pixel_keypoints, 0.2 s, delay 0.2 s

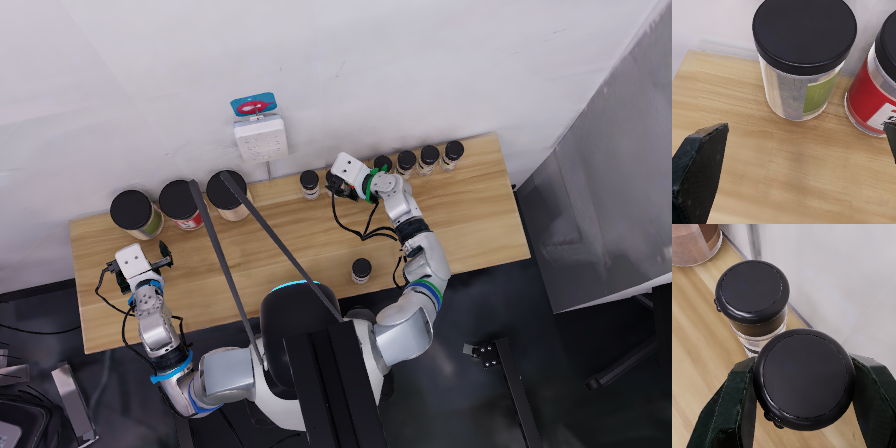R -4 -99 1462, -71 -18 68, 42 -88 21, 41. L -392 59 1376, -32 -61 73, 92 -38 9, 79. Camera 1507, 0 -23 -97

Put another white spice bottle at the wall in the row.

R538436507494431510498418504 L315604500332528500284559500
